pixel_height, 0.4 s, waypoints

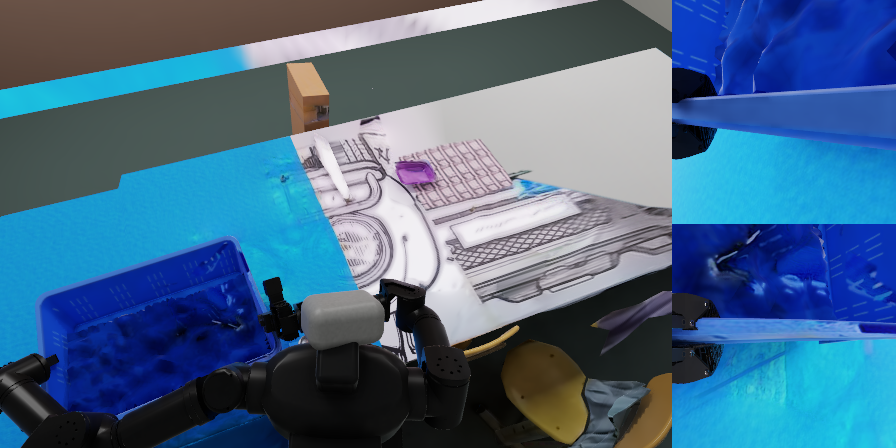R -219 1264 508, -40 82 42, 88 21 42, 4. L -839 1234 351, -14 84 52, -89 13 -44, 5. Camera 1452, 1 82 57, 100 -1 0

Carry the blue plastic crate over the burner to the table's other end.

R266321164500500500496 L053360218501500499495
